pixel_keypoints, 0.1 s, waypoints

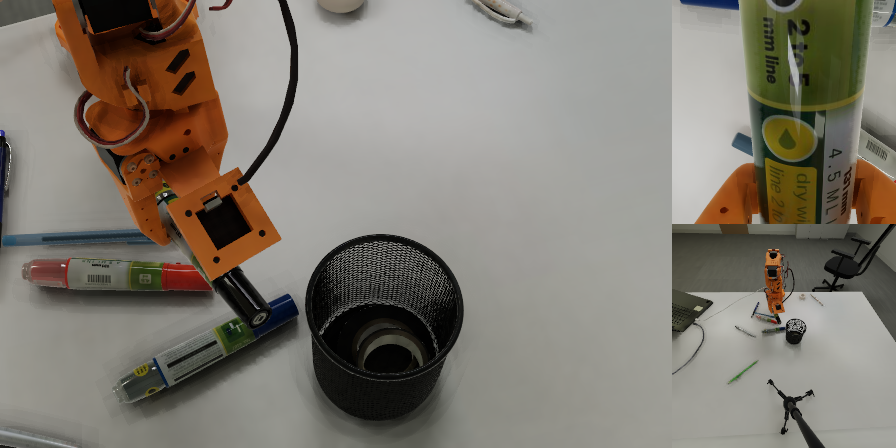R -95 -2 536, 10 67 73, -81 49 -34, 20. Camera 581, 0 -46 -89

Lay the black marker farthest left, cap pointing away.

R456149506543386483503428496
